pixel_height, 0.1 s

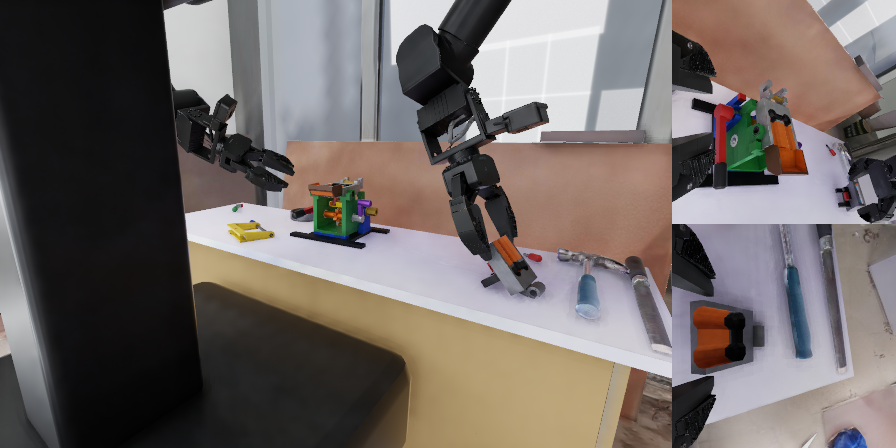R 261 185 515, 32 89 -32, -71 0 -71, 79. L -119 100 850, 89 45 2, -21 46 -86, 41. Camera 231, 0 25 97, 100 0 0

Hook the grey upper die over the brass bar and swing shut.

R501258046500500500496 L287178131500500500501
